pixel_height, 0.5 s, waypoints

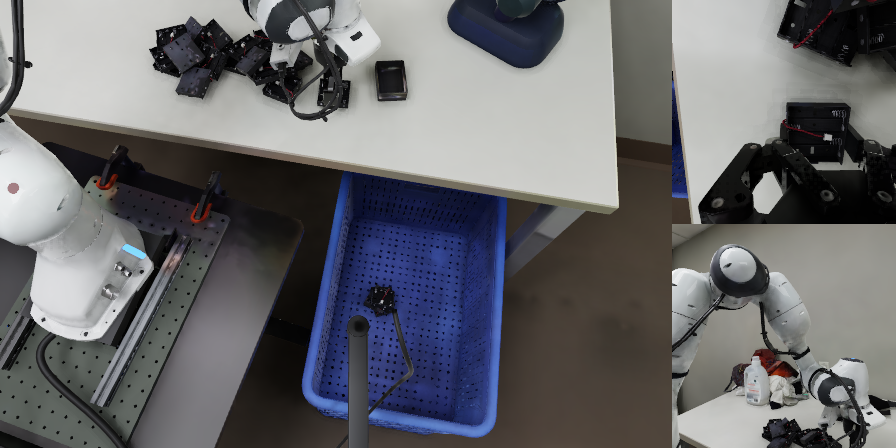R -5 812 628, 0 100 0, 9 0 100, 58. Camera 831, 0 92 39, 100 0 0

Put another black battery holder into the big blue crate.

R333075077500500500460
